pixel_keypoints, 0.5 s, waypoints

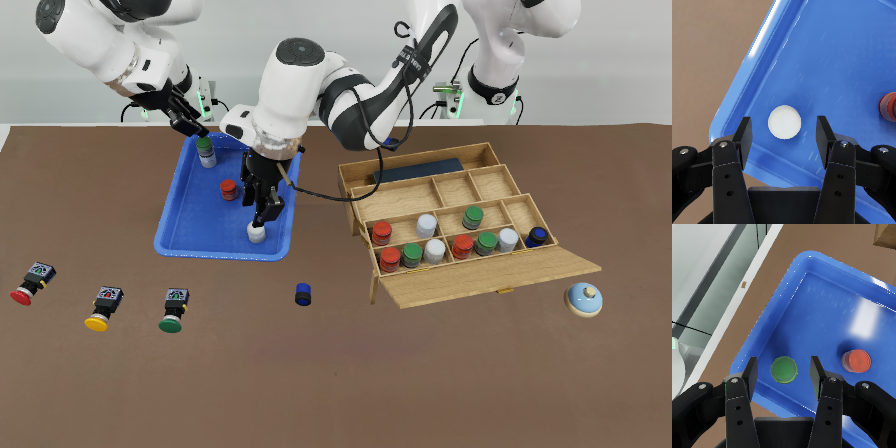R -281 -205 1067, 44 33 84, 43 74 -52, 52. L -156 -22 982, -31 67 68, -43 -74 53, 53. Camera 873, 1 -58 -81

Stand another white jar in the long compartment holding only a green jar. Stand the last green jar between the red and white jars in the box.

R328332539363356536374393534 L434438541415485535427523540
